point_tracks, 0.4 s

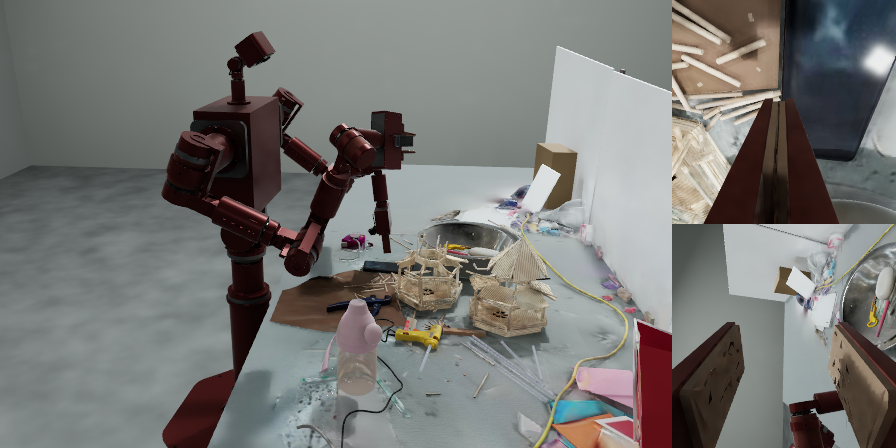R 193 -212 1667, 64 -4 77, -1 100 5, 37. L 166 82 2065, 13 97 18, 12 -20 97, 0. Base. Head 1 55. Camera 868, 0 -94 -34
0: (382.8, 140.7, 1.575)
1: (409.5, 132.8, 1.666)
2: (409.1, 154.4, 1.669)
10: (382.7, 213.1, 2.043)
11: (387.1, 248.3, 2.075)
12: (386.8, 249.7, 2.055)
base: (0.000, 0.000, 0.000)
head: (0.016, 0.961)

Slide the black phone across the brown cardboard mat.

0: (382.7, 140.7, 1.575)
1: (409.5, 132.8, 1.666)
2: (409.2, 154.4, 1.669)
10: (382.0, 213.6, 2.038)
11: (386.6, 248.7, 2.070)
12: (386.0, 250.3, 2.051)
head: (0.016, 0.960)
